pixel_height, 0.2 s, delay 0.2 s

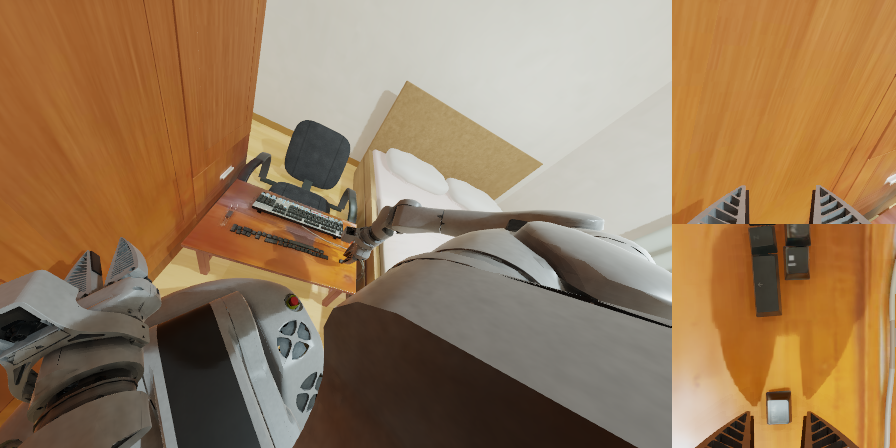R 324 643 457, 0 99 16, 13 -16 98, 28. L -251 402 184, -55 36 75, 70 -30 65, 35. Base. Head -43 54. Camera 687, 29 67 68, 92 -40 0

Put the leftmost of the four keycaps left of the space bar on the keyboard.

R345259041497497498499 L109252285500500500501 B500500500 E500500
